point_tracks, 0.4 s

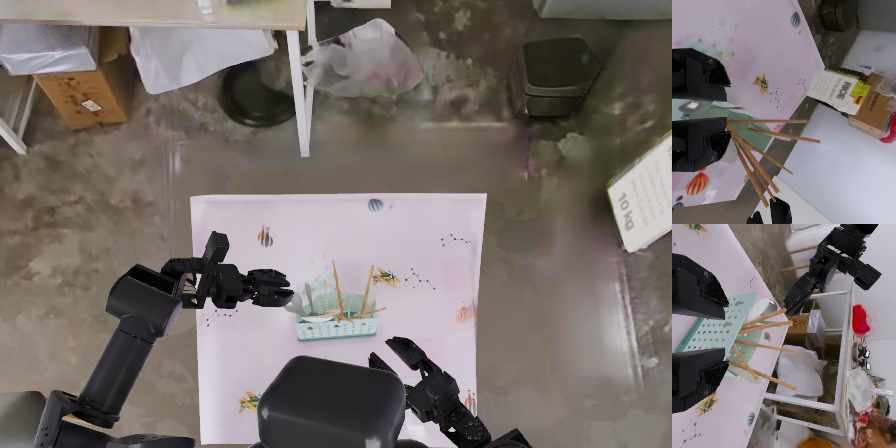R 95 257 1145, -60 -50 63, 77 -58 27, 32. L -110 140 1230, 87 9 49, 34 60 -72, 18. Camera 1359, -1 -44 -90
0: (424.2, 391.3, 1.070)
1: (373.5, 359.1, 1.138)
2: (392.5, 342.8, 1.153)
10: (232.9, 286.3, 1.172)
11: (288.1, 294.3, 1.217)
12: (283.2, 282.4, 1.244)

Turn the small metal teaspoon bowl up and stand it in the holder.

0: (424.4, 391.1, 1.070)
1: (373.8, 358.8, 1.138)
2: (392.4, 342.8, 1.152)
10: (238.5, 281.5, 1.188)
11: (292.9, 293.5, 1.225)
12: (289.9, 281.5, 1.252)
